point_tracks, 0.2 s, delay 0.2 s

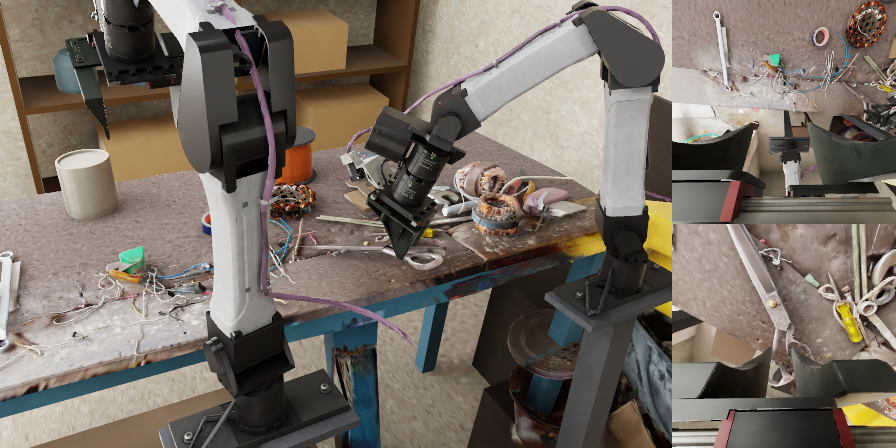R 114 39 1038, -34 72 61, 53 -39 75, 32. L -257 -136 798, -22 56 80, 89 -23 40, 87. Camera 570, 0 -88 -48
0: (433.3, 194.3, 0.965)
1: (395.8, 253.1, 1.019)
2: (409.5, 240.4, 1.058)
10: (137.1, 48.3, 0.702)
11: (181.3, 114.3, 0.819)
12: (98.5, 127.2, 0.776)

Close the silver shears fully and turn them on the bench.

0: (431.8, 196.8, 0.958)
1: (395.5, 248.1, 1.028)
2: (402.0, 243.9, 1.042)
10: (137.1, 48.3, 0.702)
11: (181.2, 114.3, 0.819)
12: (98.5, 127.1, 0.776)
